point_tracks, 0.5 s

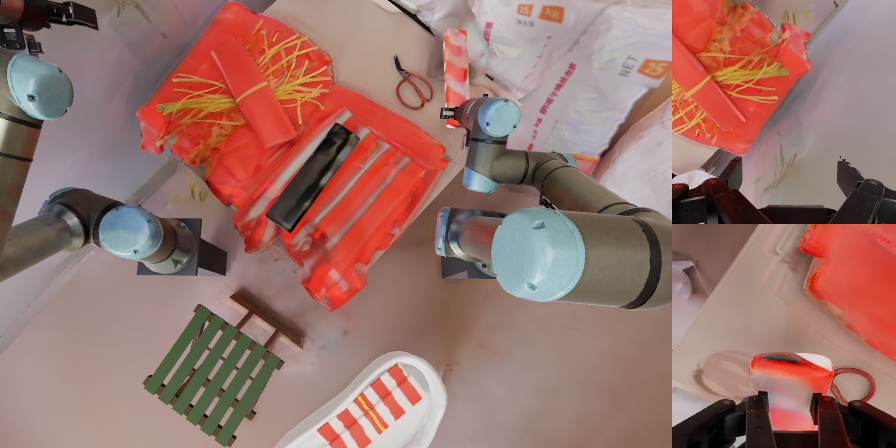R 334 -303 1078, 2 -30 95, -100 -3 1, 37. L -515 -392 771, 0 -26 97, -100 -1 -1, 88. Camera 1084, 0 -22 -98
0: (472.1, 114.3, 0.963)
1: (469.1, 113.0, 1.077)
2: (447.9, 112.5, 1.078)
10: (25.9, 6.5, 0.656)
11: (44.7, 22.8, 0.771)
12: (100.0, 23.6, 0.772)

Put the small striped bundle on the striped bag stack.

0: (426.4, 152.0, 0.926)
1: (424.8, 147.1, 1.040)
2: (417.1, 145.7, 1.041)
